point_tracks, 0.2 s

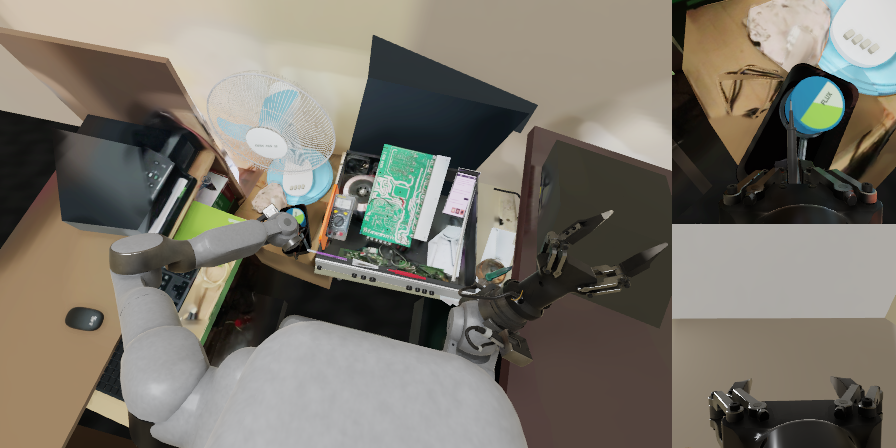R 382 9 435, 42 -63 -65, 88 46 12, 88. L -154 42 1235, -1 9 100, 80 -60 6, 11. Camera 1028, 0 -37 -93
0: (555.4, 280.1, 0.513)
1: (601.4, 211.5, 0.428)
2: (666.5, 250.1, 0.441)
10: (289.3, 233.7, 1.115)
11: (297.0, 233.0, 1.236)
12: (290.1, 238.2, 1.234)

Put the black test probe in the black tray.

0: (555.4, 280.2, 0.513)
1: (601.3, 211.5, 0.428)
2: (666.4, 250.1, 0.441)
10: (289.9, 233.4, 1.122)
11: (296.3, 233.5, 1.242)
12: (291.9, 236.8, 1.241)
